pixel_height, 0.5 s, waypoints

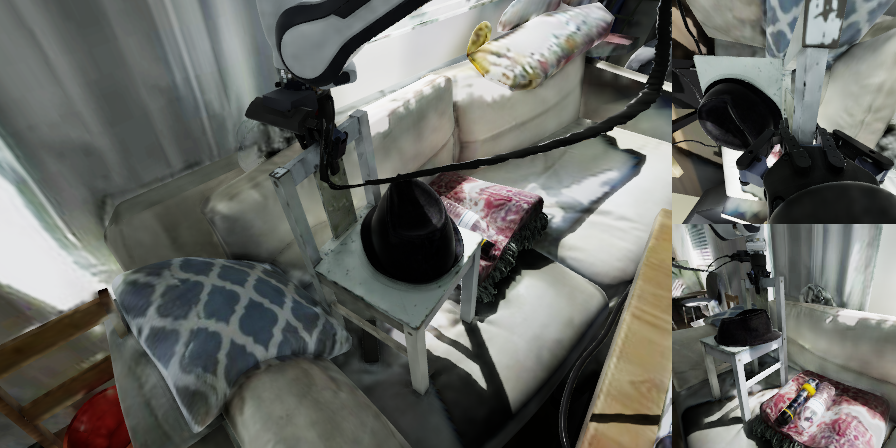R -45 417 614, 12 99 -1, -74 9 67, 37. Camera 842, -4 69 73, 100 6 0

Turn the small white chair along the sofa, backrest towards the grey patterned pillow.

R330164436500500499463
